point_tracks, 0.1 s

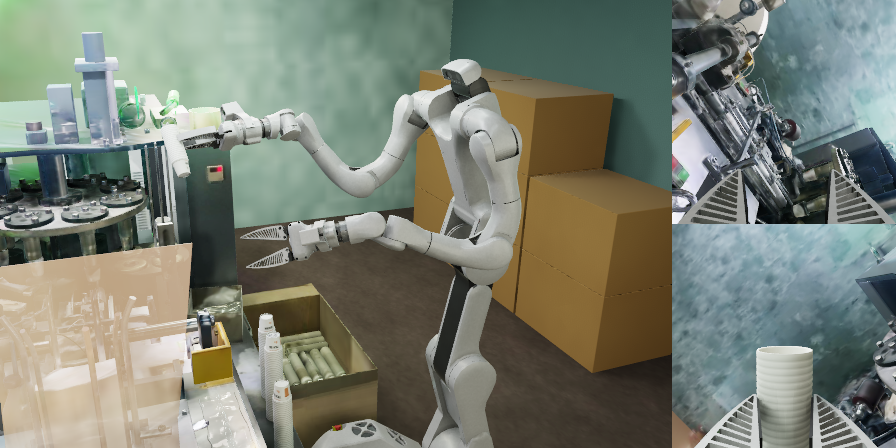R -445 -237 1850, -87 22 -44, -34 36 87, 41. L -231 73 1705, -98 20 2, -20 -98 7, 67. Base. Camera 1132, 0 -94 -34
0: (221.0, 135.1, 1.902)
1: (182.8, 136.6, 1.823)
2: (180.0, 146.6, 1.876)
10: (293.3, 242.3, 1.703)
11: (246.0, 235.4, 1.709)
12: (252.3, 267.7, 1.702)
base: (0.000, 0.000, 0.000)

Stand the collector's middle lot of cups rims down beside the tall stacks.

0: (221.4, 137.6, 1.902)
1: (183.1, 139.1, 1.824)
2: (180.6, 149.5, 1.874)
10: (291.7, 240.0, 1.707)
11: (244.5, 232.4, 1.712)
12: (250.7, 265.2, 1.707)
